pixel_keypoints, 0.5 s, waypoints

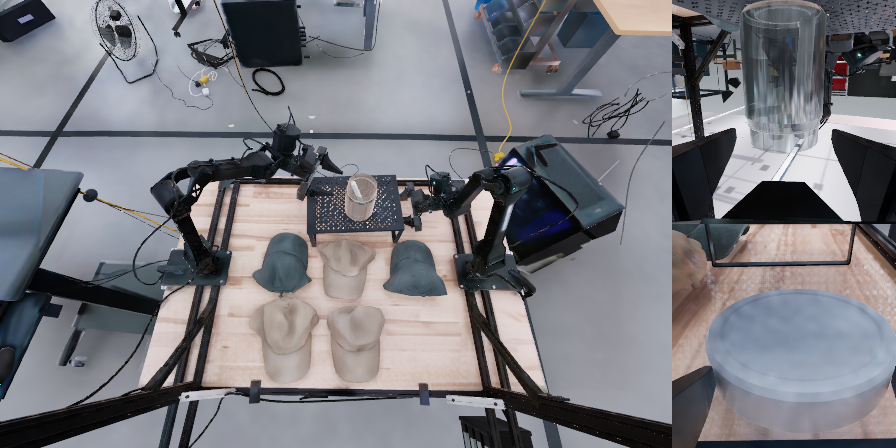R 216 -52 996, -96 15 23, -3 -90 44, 78. L -5 -126 812, 92 39 3, 35 -85 39, 79. Camera 927, 0 -43 -90

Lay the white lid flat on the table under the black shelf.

R579478532549501534547471527 L462415500505418502492460498
